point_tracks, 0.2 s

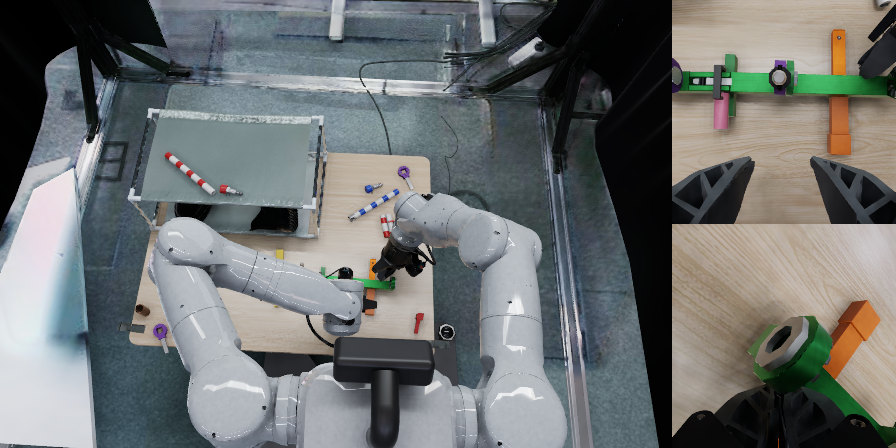R 122 142 1328, -27 67 70, -73 33 -60, 0. L 20 191 1213, 3 12 99, 100 6 -4, 39. Camera 1304, 0 -38 -92
0: (397.1, 248.6, 1.245)
1: (383.8, 275.4, 1.334)
2: (378.8, 278.3, 1.323)
10: (343.5, 303.8, 1.094)
11: (356.2, 302.8, 1.212)
12: (332.4, 301.1, 1.214)

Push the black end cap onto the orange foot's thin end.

0: (400.3, 239.8, 1.231)
1: (386.8, 267.1, 1.321)
2: (381.6, 270.0, 1.309)
10: (343.4, 303.9, 1.094)
11: (356.1, 302.8, 1.212)
12: (332.2, 301.2, 1.214)
